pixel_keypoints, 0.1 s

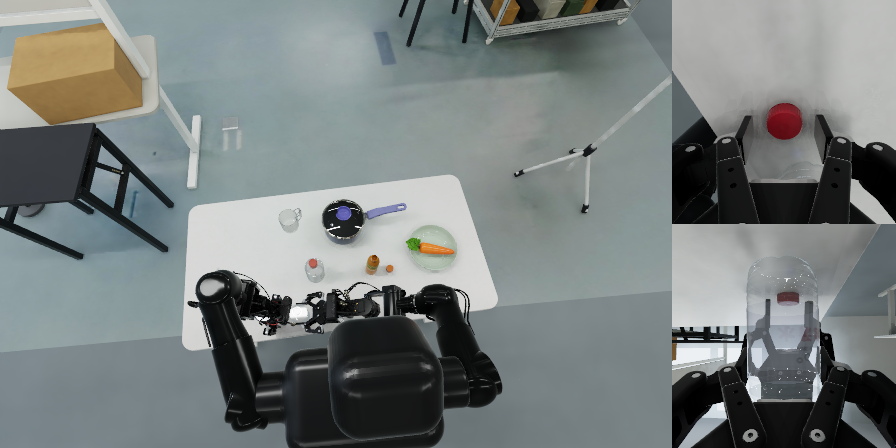R -134 319 1161, -91 17 38, 0 91 -41, 64. L -210 352 1219, 15 42 90, 17 -90 39, 55. Camera 1272, -1 -40 -92

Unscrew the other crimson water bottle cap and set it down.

R493631500463623494462644506 L433632499446624501441658497
